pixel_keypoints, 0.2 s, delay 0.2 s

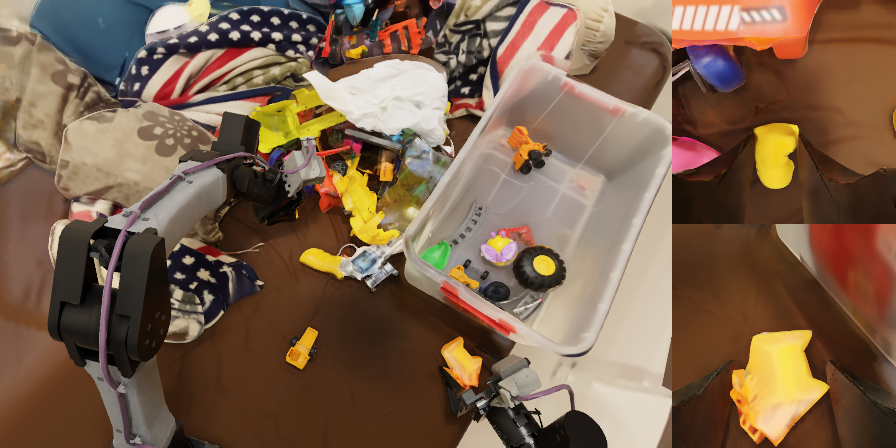R 211 230 720, -44 -69 57, 89 -41 18, 68. L -89 -28 833, 61 15 78, 30 87 -40, 31. Camera 770, -1 -40 -92

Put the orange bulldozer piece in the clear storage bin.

R672813469610718477635697467 L399454460453488467447460462
